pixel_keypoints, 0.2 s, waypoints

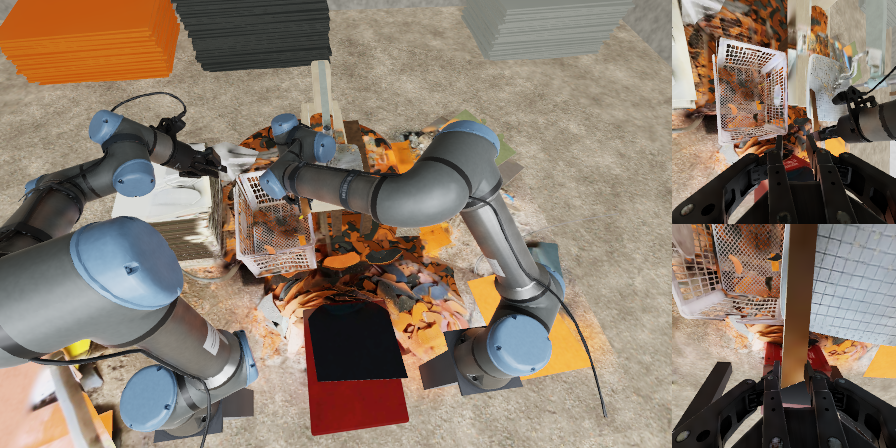R -106 -57 1096, 12 72 69, 96 -25 10, 30. L -343 -154 947, 49 17 86, 84 -37 -40, 31. Camera 934, 0 -50 -86

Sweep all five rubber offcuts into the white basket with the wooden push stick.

R460433501465477502470474499 L348401500391415498377428502
